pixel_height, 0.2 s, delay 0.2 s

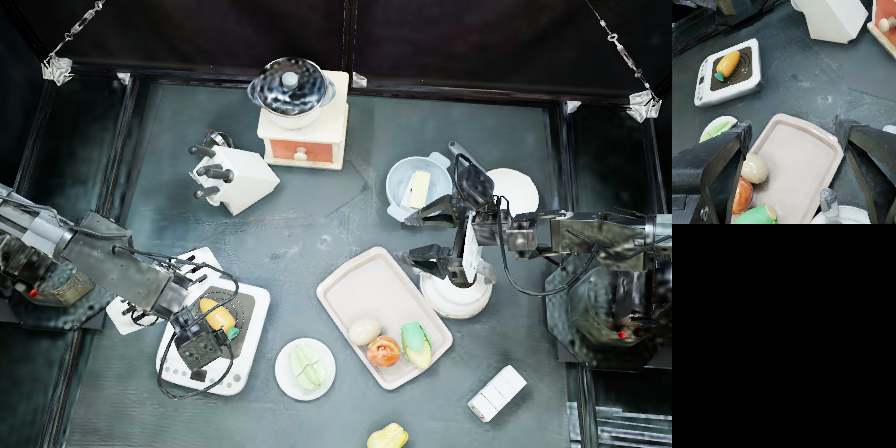R 112 796 295, -89 44 14, 30 32 90, 63. L -238 818 227, -17 95 26, 83 0 56, 62. Camera 983, 1 93 37, 100 -1 0

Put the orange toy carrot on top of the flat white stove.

done
